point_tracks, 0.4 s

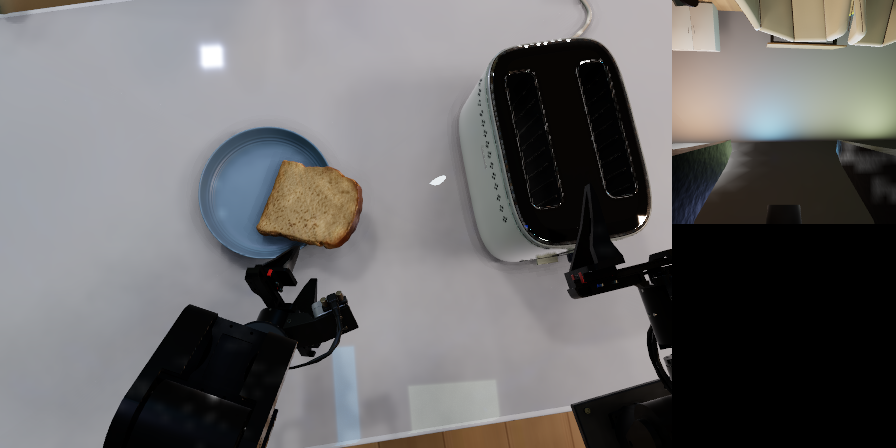R 273 -34 487, -23 -95 22, -97 23 -2, 84. L -47 62 730, 28 -70 66, -32 -72 -62, 65. Camera 839, 0 -17 -99
0: (686.1, 316.8, 0.461)
1: (691.6, 173.3, 0.488)
2: (581.7, 199.9, 0.486)
10: (270.0, 343.7, 0.651)
11: (290.1, 247.7, 0.704)
12: (312.7, 289.5, 0.756)

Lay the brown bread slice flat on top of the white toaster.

10: (275.9, 325.9, 0.686)
11: (300.5, 235.7, 0.735)
12: (316.5, 277.0, 0.792)
